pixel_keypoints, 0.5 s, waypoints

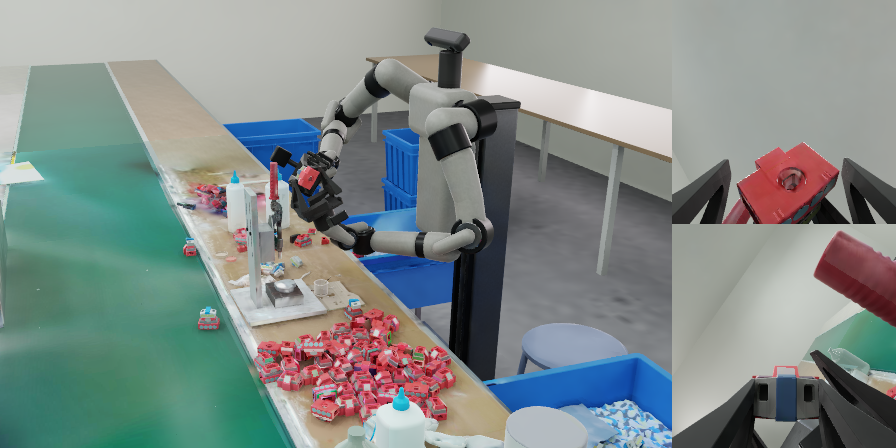R -80 -121 1779, -15 6 -99, -51 85 12, 37. L -66 -110 1750, -33 -84 -44, 82 -48 30, 70. Camera 853, 0 -94 -34

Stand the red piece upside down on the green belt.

R475415501467413503462423501 L495508508495432507460461509
